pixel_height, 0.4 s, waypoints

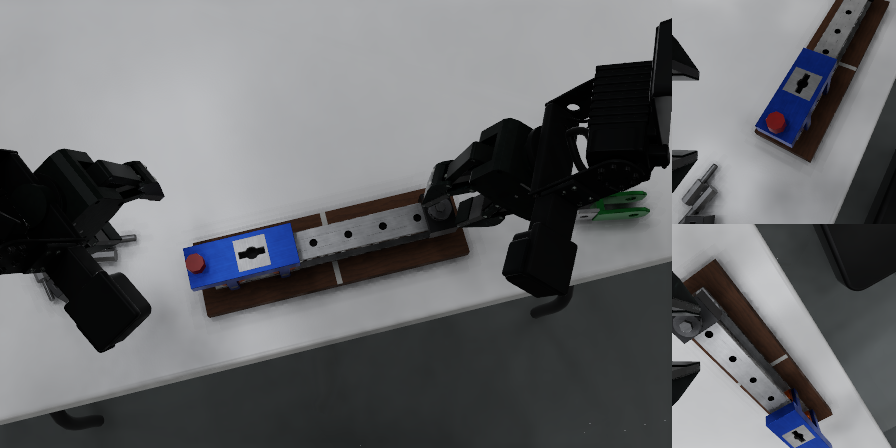R 115 712 228, -50 86 -1, -82 -47 33, 38. L -197 680 210, 28 92 26, -71 38 -59, 56. Camera 825, 0 96 28, 100 0 0

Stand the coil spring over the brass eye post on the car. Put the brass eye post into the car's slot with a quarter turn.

R491173095527457462501 L061202138531546530500
